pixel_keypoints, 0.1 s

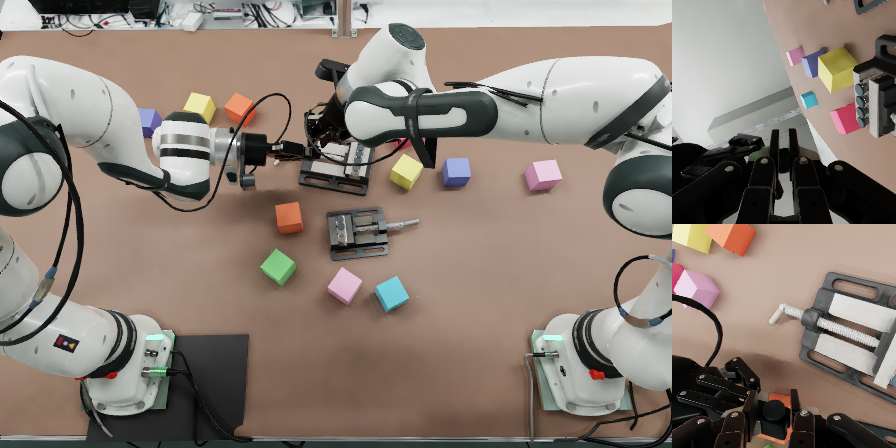R -44 -193 967, -46 34 82, 88 4 48, 30. L -49 -167 975, 99 4 15, -15 1 99, 10. Camera 1035, -1 -36 -93

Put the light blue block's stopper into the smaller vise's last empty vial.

R511324472476366474498371477 L428390500479397496480395503
